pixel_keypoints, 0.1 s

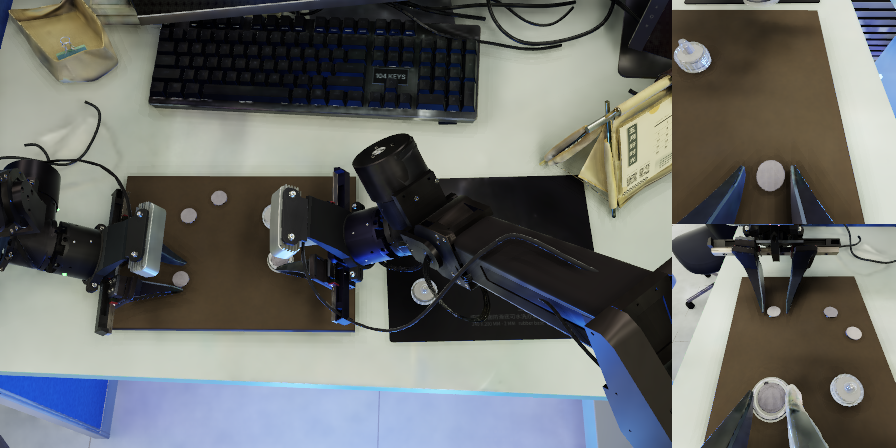R -53 37 837, -81 22 54, 2 -92 39, 24. L -195 61 889, 81 24 54, -2 92 -39, 32. Camera 861, -3 -39 -92

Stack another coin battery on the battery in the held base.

R542515500452569502454528497 L238544500334612499340545502
